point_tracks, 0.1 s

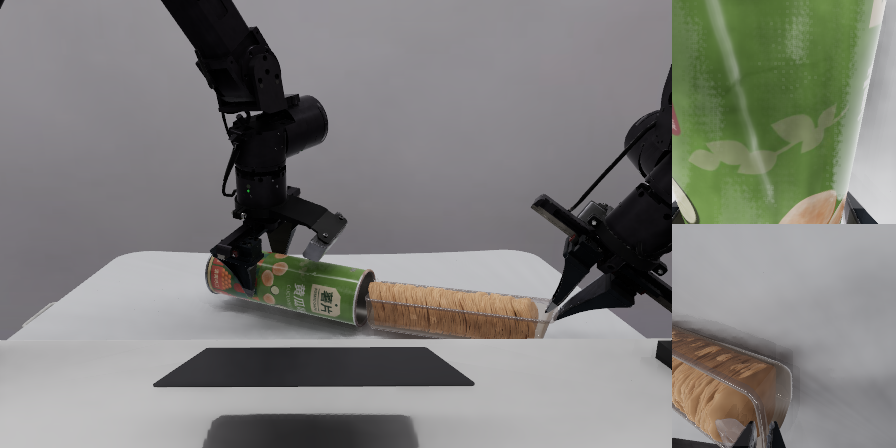R 223 85 547, -47 72 51, 77 62 -15, 6. L -90 61 681, -3 88 47, -41 42 -81, 69. Camera 267, 0 -97 -23
0: (650.1, 222.8, 0.486)
1: (547.5, 300.1, 0.549)
2: (569.2, 316.9, 0.545)
10: (260.3, 184.7, 0.624)
11: (244.5, 291.0, 0.645)
12: (281.3, 255.9, 0.717)

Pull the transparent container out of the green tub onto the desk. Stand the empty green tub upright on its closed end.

0: (670.7, 218.5, 0.490)
1: (565.7, 299.1, 0.545)
2: (582.0, 312.3, 0.542)
10: (259.5, 181.5, 0.624)
11: (246.4, 285.5, 0.649)
12: (277.5, 254.4, 0.713)
